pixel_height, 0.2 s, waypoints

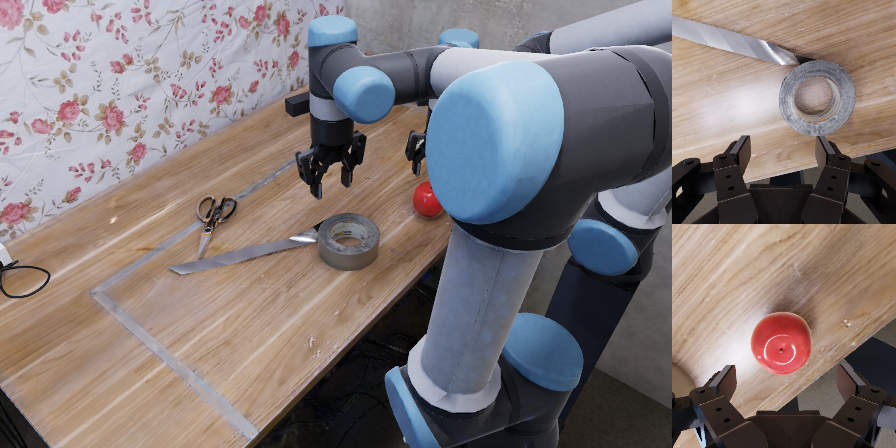R 228 700 985, 0 100 0, 99 0 15, 85. L -2 617 818, 0 100 -1, 82 0 57, 56. Camera 824, 1 66 75, 100 -1 0

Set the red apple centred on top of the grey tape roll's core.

R433176112499500501500 L290172281500500500499
